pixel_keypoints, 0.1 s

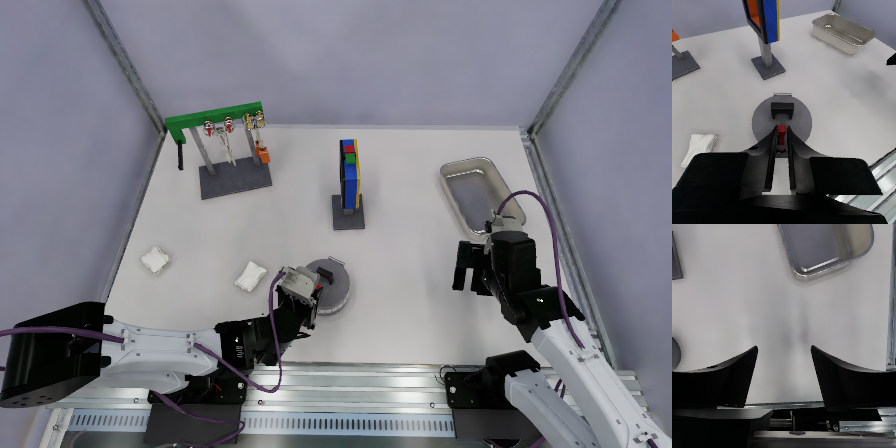R 308 107 810, 6 -24 97, 100 6 -4, 84. L -43 137 796, 46 -60 66, 88 39 -26, 13. Camera 854, -1 -52 -85

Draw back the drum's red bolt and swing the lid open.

R660609500 L448659494483601504473592500
